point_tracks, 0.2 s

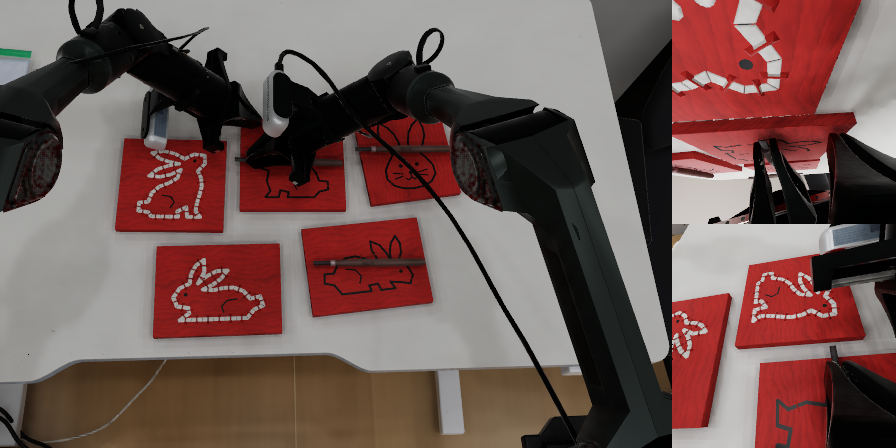R -108 -92 916, -81 34 47, -5 -85 53, 7. L -120 -144 938, 56 27 78, -2 -94 34, 0. Camera 851, 9 -37 -92
0: (328.2, 120.0, 0.860)
1: (257.1, 164.4, 0.909)
2: (257.3, 148.4, 0.923)
10: (187.0, 83.8, 0.844)
11: (250.5, 114.4, 0.942)
12: (250.3, 127.1, 0.935)

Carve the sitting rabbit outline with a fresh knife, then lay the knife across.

0: (328.2, 120.0, 0.860)
1: (257.0, 169.2, 0.905)
2: (257.4, 143.7, 0.928)
10: (187.8, 86.3, 0.847)
11: (250.1, 117.0, 0.945)
12: (249.9, 129.7, 0.938)
